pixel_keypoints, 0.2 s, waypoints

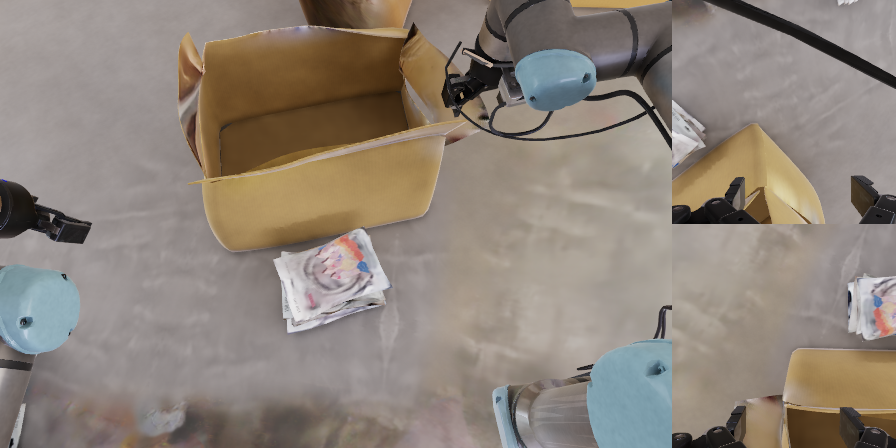R 253 -210 809, 7 29 95, -98 22 1, 78. L -427 -13 703, -1 5 100, -91 -42 1, 88. Camera 1162, -11 -47 -87

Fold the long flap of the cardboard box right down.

R643259522654315517604332518 L178466512203453510259502510
